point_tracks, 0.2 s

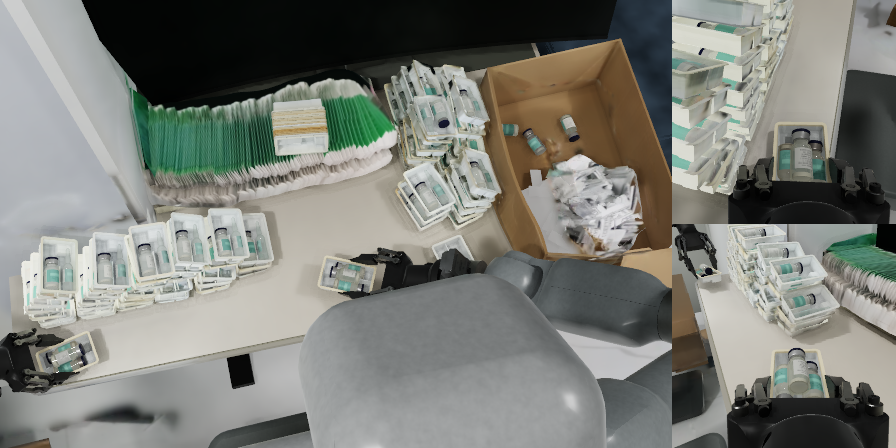R 20 94 1374, -85 1 53, 22 -90 38, 60. L -454 228 1325, 55 8 83, 42 84 -35, 60. Camera 1350, 0 -39 -92
0: (408.4, 279.2, 1.310)
1: (342.4, 298.7, 1.359)
2: (352.2, 256.9, 1.389)
10: (5.0, 363.1, 1.225)
11: (75.7, 379.2, 1.311)
12: (61.5, 337.1, 1.339)

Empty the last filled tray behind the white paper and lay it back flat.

0: (410.5, 277.7, 1.309)
1: (344.6, 296.6, 1.359)
2: (354.3, 255.7, 1.388)
10: (5.1, 363.5, 1.225)
11: (75.6, 378.6, 1.312)
12: (61.8, 338.0, 1.339)
